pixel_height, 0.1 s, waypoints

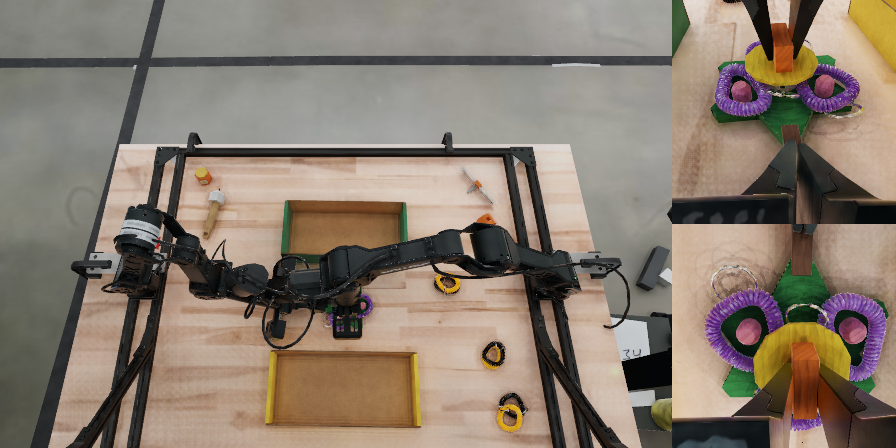R 14 1005 257, 2 100 0, -1 0 100, 12. L -71 1027 258, 88 46 -11, -11 -1 -99, 0. Camera 1047, -1 91 41, 100 1 0

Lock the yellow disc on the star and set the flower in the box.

R348303038500501500488 L311305014500500503500
